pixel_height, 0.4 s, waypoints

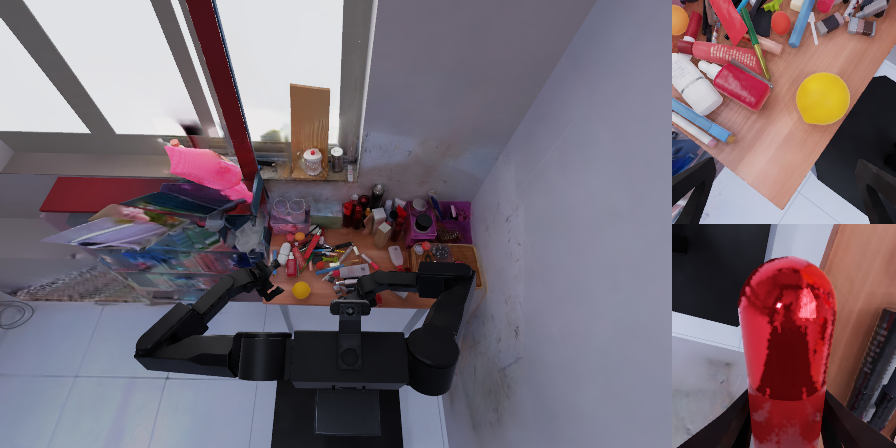R 139 1310 447, 2 100 -3, -25 3 97, 41. L -207 1217 500, 48 82 32, 56 0 -83, 98. Camera 1352, 2 85 53, 100 -2 0

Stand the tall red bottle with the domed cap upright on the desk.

R359294090507512523476 L275281135500500500501
